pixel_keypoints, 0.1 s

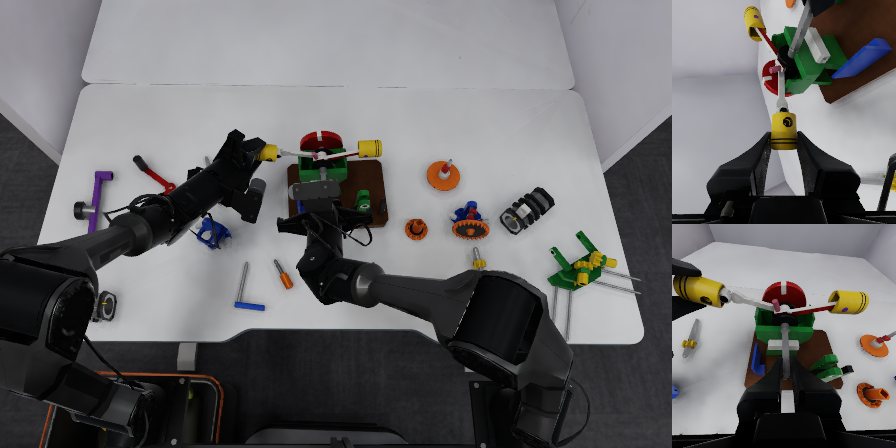R -20 -44 817, -1 -52 85, 99 -10 -4, 9. L -144 -130 799, 49 -57 66, -29 61 74, 32. Camera 849, 2 -39 -92

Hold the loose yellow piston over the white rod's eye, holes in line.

R489518501484467502495465502 L382444502425399486426387515
